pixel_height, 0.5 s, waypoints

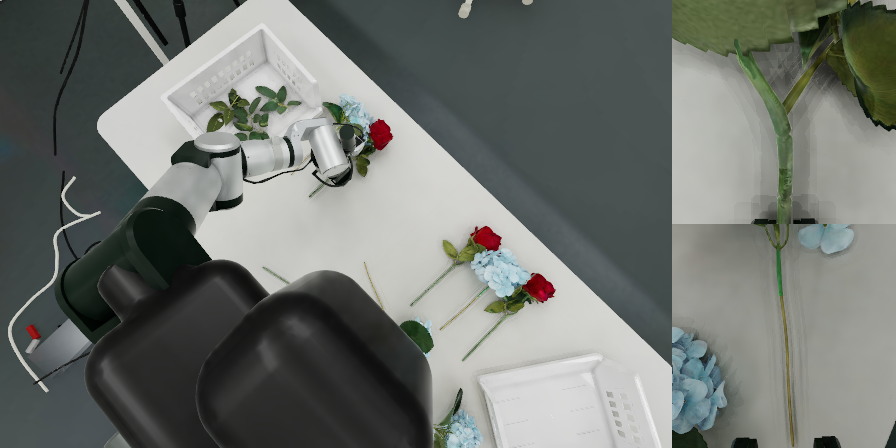R 99 914 -293, 43 90 8, -43 28 -86, 23. L -6 1032 344, 8 99 7, 69 0 -73, 5. Camera 1056, 0 98 18, 100 0 0

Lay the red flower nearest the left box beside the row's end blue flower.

R380424141499499500501 L335174017500501499495
